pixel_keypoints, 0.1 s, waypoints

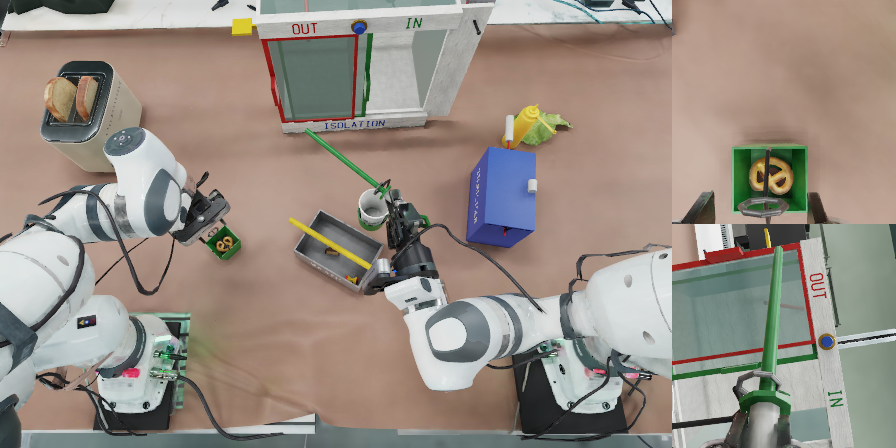R 115 -50 787, -20 -91 37, 16 -40 -90, 18. L -299 15 959, 13 43 89, -69 69 -23, 55. Camera 1037, -1 -33 -94

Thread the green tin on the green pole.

R574547501556466490560458511 L355477511365531508391495510
